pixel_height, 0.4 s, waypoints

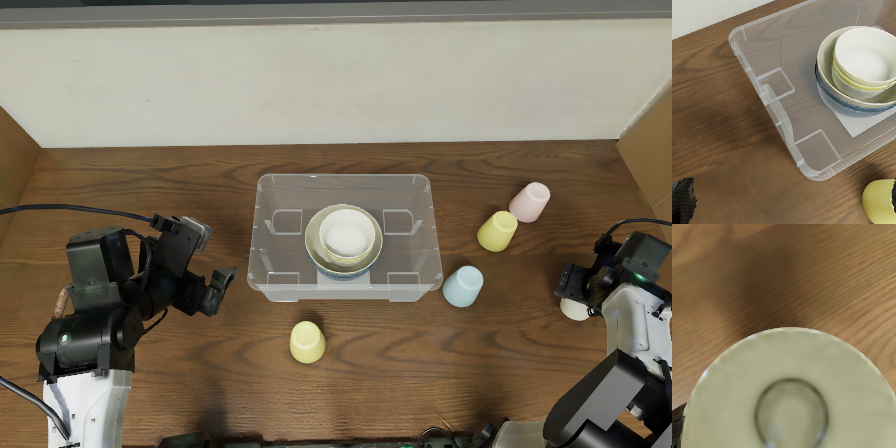R 511 768 280, 32 88 34, 89 -16 -43, 77. L -201 596 264, 36 64 68, 88 0 -47, 93. Camera 883, 1 87 49, 100 -1 0

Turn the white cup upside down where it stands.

R583291099466471496496 L208261287500500500501
